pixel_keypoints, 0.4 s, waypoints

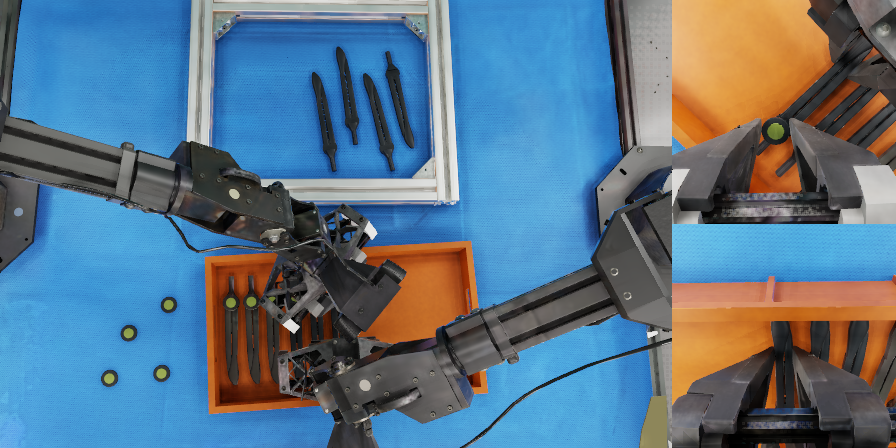R 6 168 753, -4 8 100, -100 6 -5, 12. L 4 83 746, 31 44 84, -64 75 -16, 20. Camera 787, 4 -19 -98

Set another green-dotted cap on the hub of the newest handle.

R510721500514696500496699500 L469547516492618515509589514
